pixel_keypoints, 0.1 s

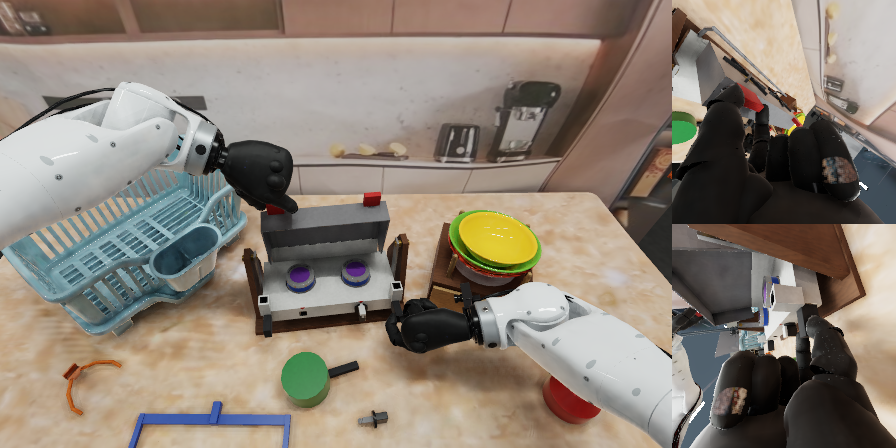R 119 180 704, -33 9 94, 94 -8 33, 14, tips 1 -140 181, -4 -159 181, -10 -140 106, 3 -137 95, 18 -130 87. L -107 -34 634, 0 59 81, 99 -9 7, 27, tips -4 134 182, -3 174 179, -15 141 92, 4 140 85, 17 139 82. Camera 692, -1 -70 -71

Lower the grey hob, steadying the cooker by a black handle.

R597656500556640503566638497 L429405486445477491434479494t500500500i500501500
